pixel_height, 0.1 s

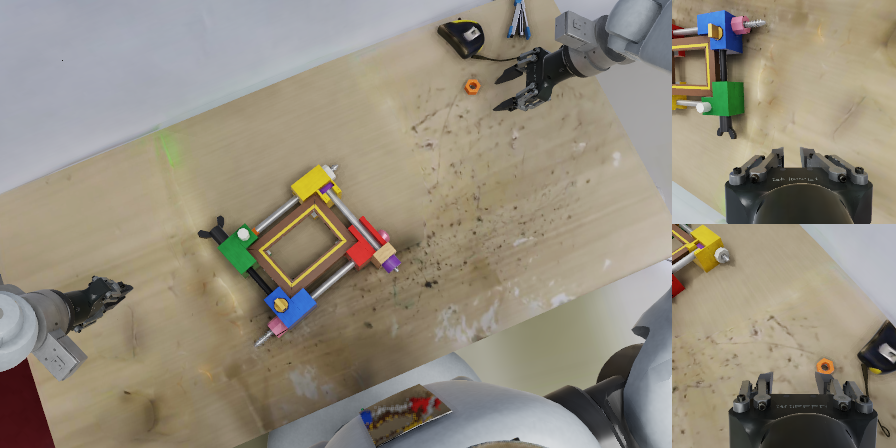R 292 1141 493, -51 86 1, 12 6 99, 51. L -343 1103 131, 26 93 27, -68 37 -63, 20. Camera 1239, 0 98 22, 100 0 0

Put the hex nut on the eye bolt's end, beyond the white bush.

R498095098500500500501 L124292137500500500501
